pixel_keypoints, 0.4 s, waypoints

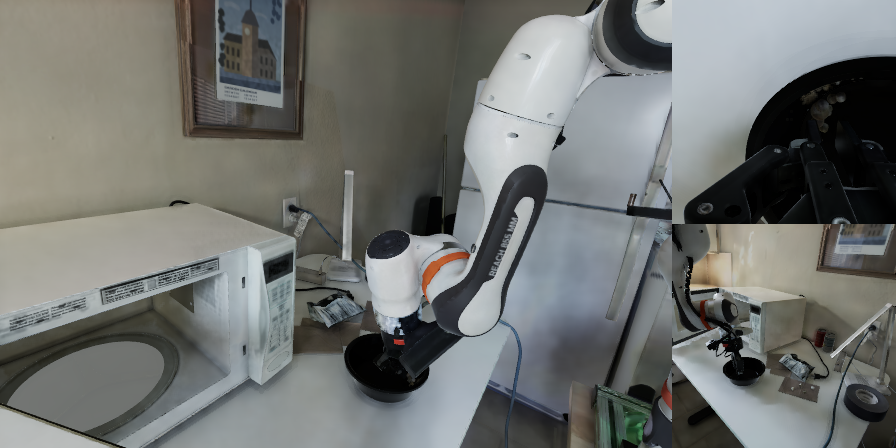R 150 314 703, 19 82 54, -82 44 -37, 19. Camera 522, 6 -96 -27

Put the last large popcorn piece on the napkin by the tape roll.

R565662501577707501562726497
